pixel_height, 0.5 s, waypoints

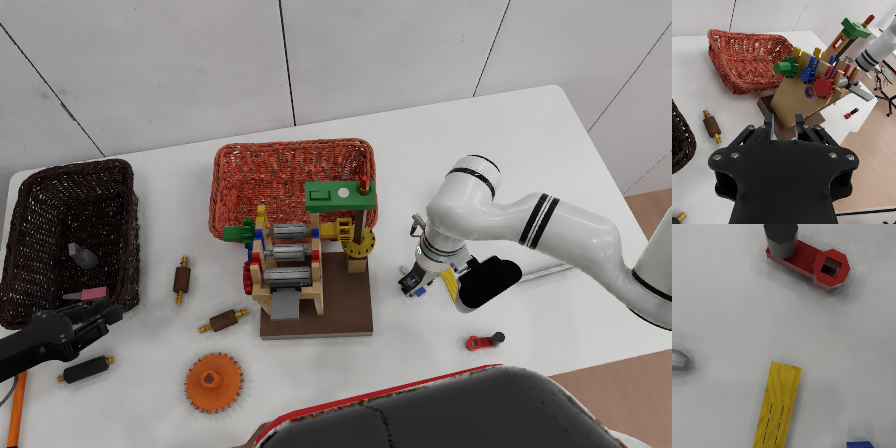R 146 768 268, 0 100 1, -84 1 -54, 32. L -283 547 155, 67 44 60, 74 -46 -49, 23. Camera 792, 0 89 45, 100 0 0

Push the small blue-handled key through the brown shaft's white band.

R419286016499499499468 L104312245500500500499
